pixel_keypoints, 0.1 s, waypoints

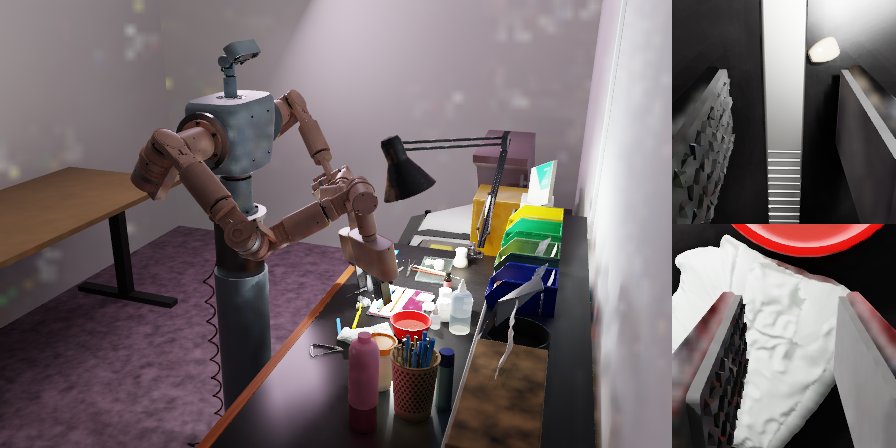R 123 193 1643, 22 86 46, 55 28 -79, 26. L 95 195 1990, 15 88 45, 66 25 -71, 31. Camera 880, 0 -94 -34

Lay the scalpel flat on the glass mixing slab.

R538552500540603502553615499 L525543500532593506527589495
